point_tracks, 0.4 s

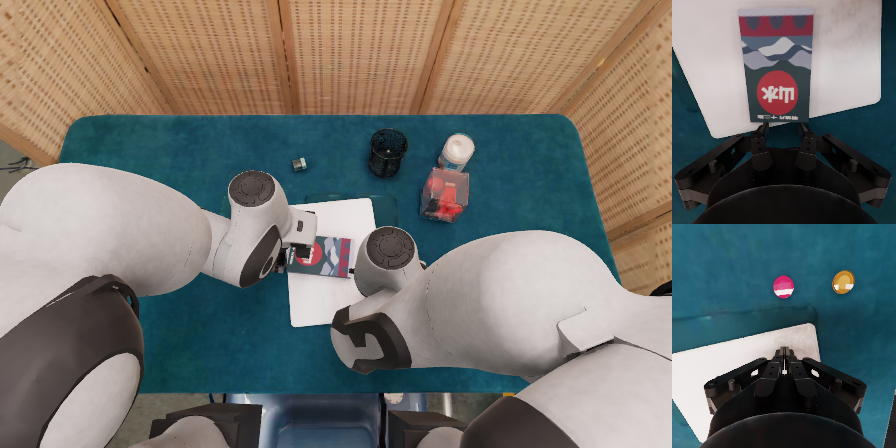R 76 153 842, -1 36 93, -12 92 -36, 1. L -121 67 870, 2 37 93, -12 92 -37, 47. Camera 860, 0 -37 -93
0: (375.3, 280.0, 0.730)
1: (370.1, 287.4, 0.845)
2: (369.3, 296.7, 0.838)
10: (275.1, 234.9, 0.759)
11: (281.3, 266.5, 0.858)
12: (286.2, 239.2, 0.883)

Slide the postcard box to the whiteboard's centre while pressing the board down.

0: (376.7, 284.6, 0.739)
1: (371.7, 292.3, 0.853)
2: (370.9, 301.2, 0.846)
10: (289.4, 234.4, 0.761)
11: (293.5, 266.3, 0.860)
12: (298.2, 239.0, 0.885)
